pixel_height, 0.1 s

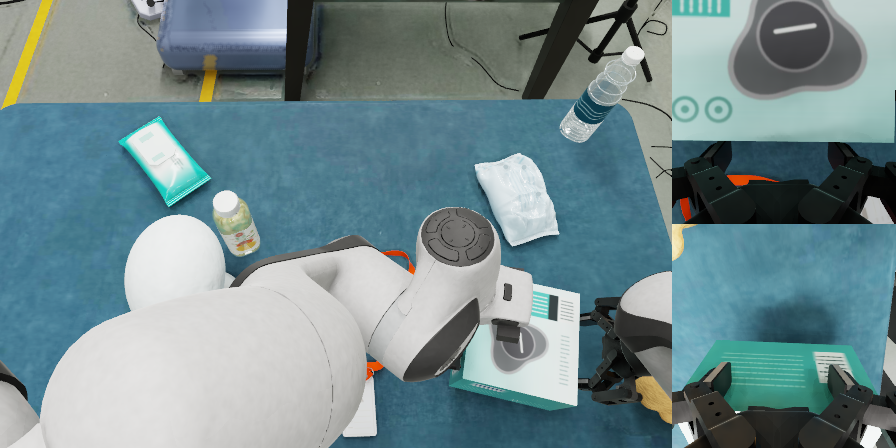R 367 747 119, -31 95 9, -23 2 -97, 85. L 186 748 158, 21 97 -6, -22 -1 -98, 85. Camera 861, 0 91 40, 100 0 0

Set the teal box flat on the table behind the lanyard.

R553331128498497503501 L449308132501498498500
